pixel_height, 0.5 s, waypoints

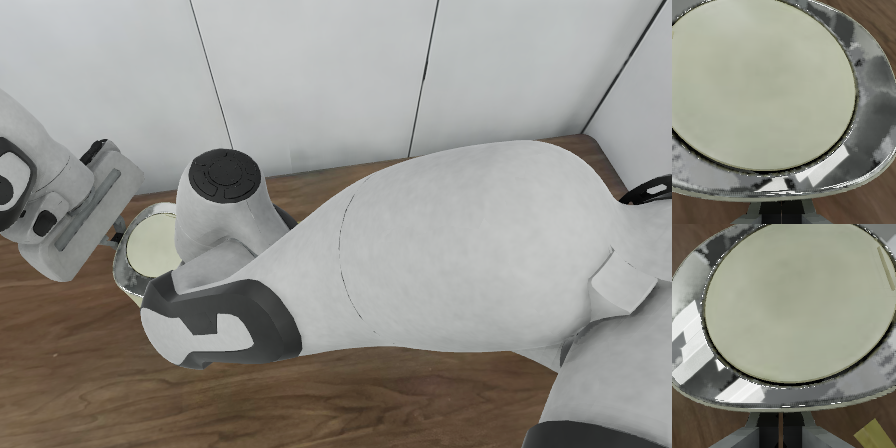R -199 620 316, -32 94 12, 35 0 93, 2. L -337 619 365, 32 94 -11, -34 0 -94, 0. Camera 752, 0 84 54, 100 0 0

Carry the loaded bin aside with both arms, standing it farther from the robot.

R208270131501500501498 L116238135500500500499
